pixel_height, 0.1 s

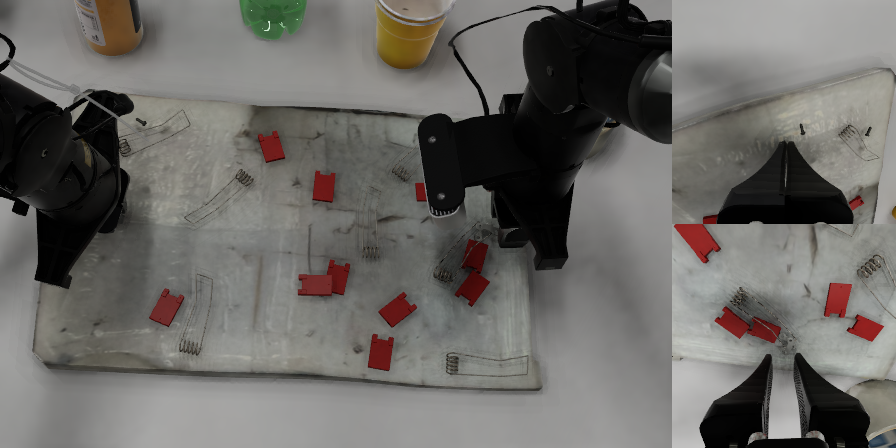R 187 678 342, 1 100 -5, -9 5 99, 19. L -139 683 345, 12 96 26, 22 -28 93, 0. Camera 710, 6 89 44, 100 -7 0

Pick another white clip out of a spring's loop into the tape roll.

R506226023501501501499 L100227014495499502500
